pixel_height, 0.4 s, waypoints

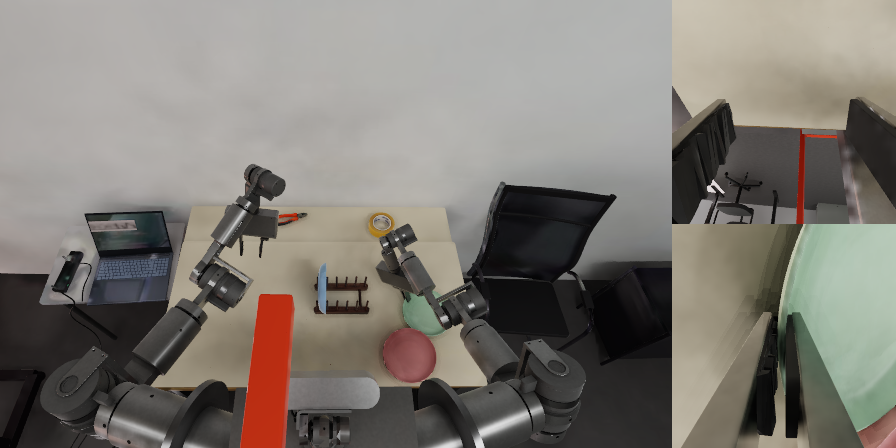R 317 1454 624, 39 86 -32, 67 -50 -55, 4. L -259 1172 664, -12 92 -38, 99 11 -4, 56. Camera 1478, 2 83 56, 100 -2 0

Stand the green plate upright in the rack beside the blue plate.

R409296030500500500496 L251252306500500500499
